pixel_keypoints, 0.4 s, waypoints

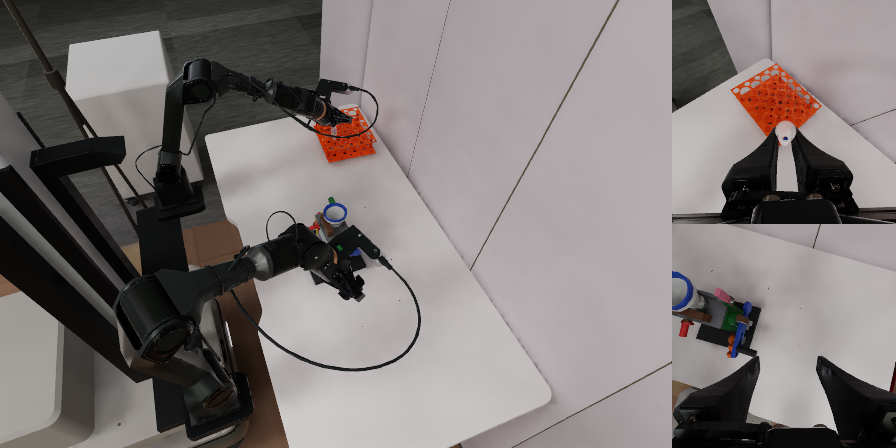R 22 117 881, 34 36 87, 62 61 -49, 72. L -10 -323 1253, 31 -4 95, 92 27 -29, 16. Camera 959, 0 -63 -78

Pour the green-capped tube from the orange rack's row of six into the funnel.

R491558497497558500526604496 L486322400511347400505349400
